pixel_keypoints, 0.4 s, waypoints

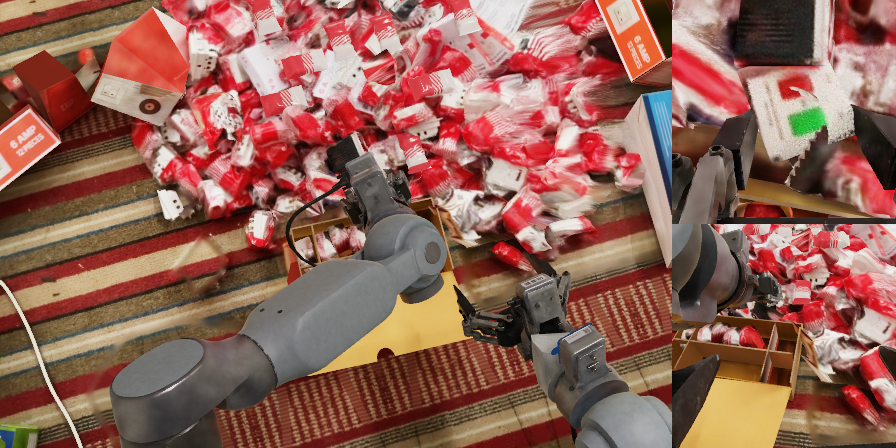R 196 58 1123, -35 -56 75, 91 -40 12, 101. L 50 -65 1338, -12 -34 93, 89 -45 -5, 57. Camera 1328, 0 -26 -97

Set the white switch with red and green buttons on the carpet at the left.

L540460438538414444516431443
